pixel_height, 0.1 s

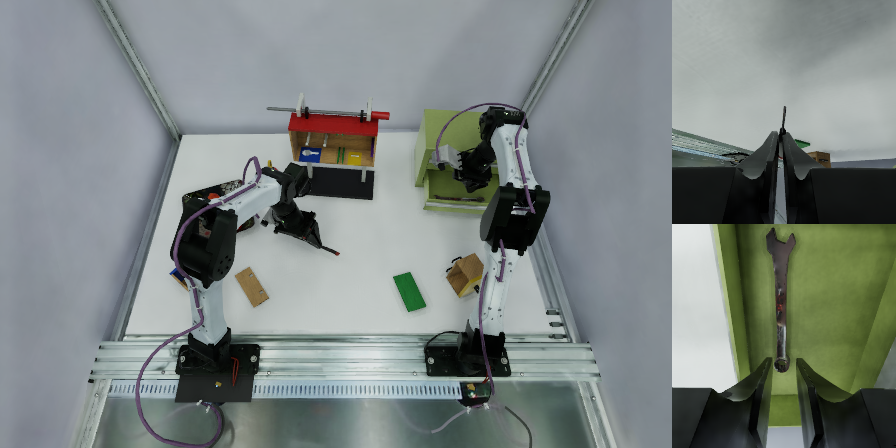R 367 841 628, -25 97 5, 8 -4 100, 21. L -68 890 473, 27 95 -13, 43 0 90, 6. Camera 951, -1 86 51, 100 1 0

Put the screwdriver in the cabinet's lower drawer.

R466186120501504496506 L318243069502503496494
